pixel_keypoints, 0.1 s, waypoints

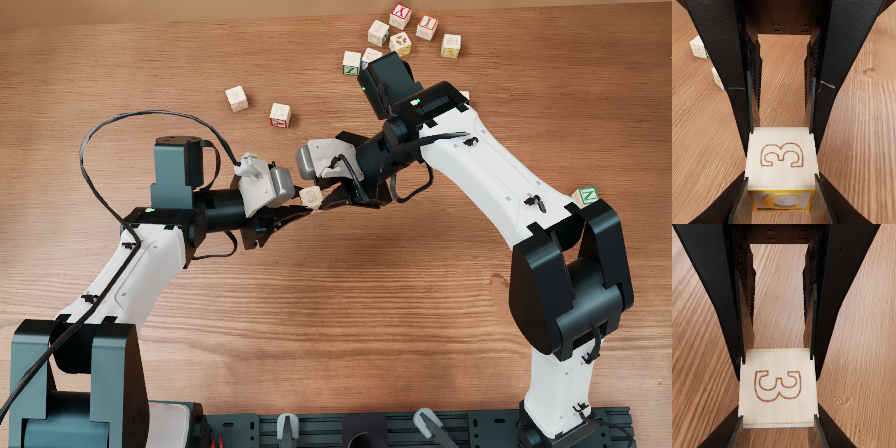R -17 -40 817, -68 42 60, -27 -90 33, 29. L -50 -31 813, 89 -11 45, 28 90 -33, 29. Camera 901, 0 -33 -95

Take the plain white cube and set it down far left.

R549397501493478503485439500 L384480501469486502462450498
